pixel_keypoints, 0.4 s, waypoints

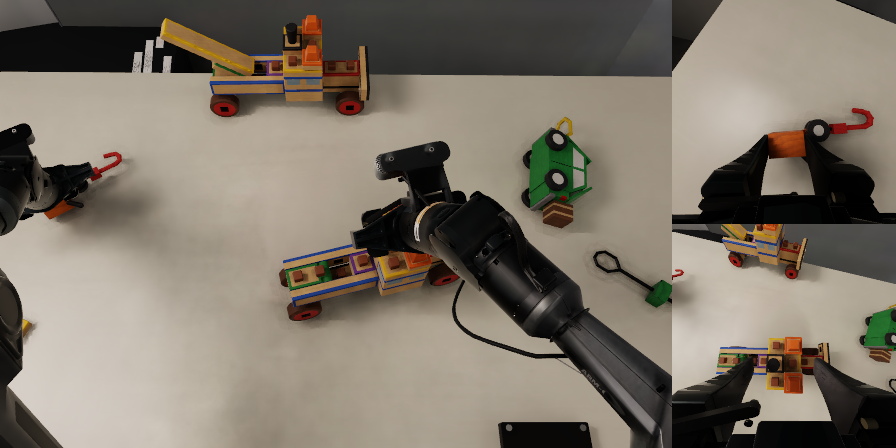R 87 -5 730, -16 -7 99, 97 -21 14, 76. L -459 -46 919, -26 5 97, 87 -43 25, 45. Camera 865, 1 -43 -90

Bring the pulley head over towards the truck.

R598504500530507500605483500 L238444483286467481254463498
